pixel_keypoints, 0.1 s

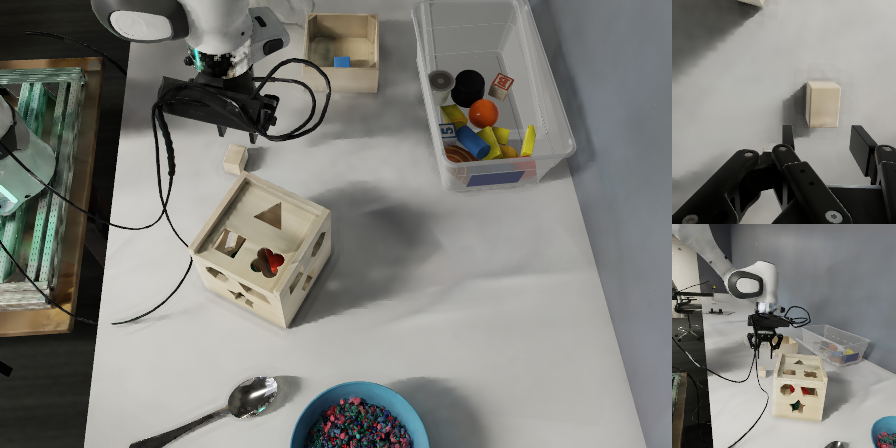R -153 -145 975, -3 47 88, -97 -22 9, 47. Camera 884, 0 -46 -89

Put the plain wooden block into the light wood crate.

R383294494416375495375363496
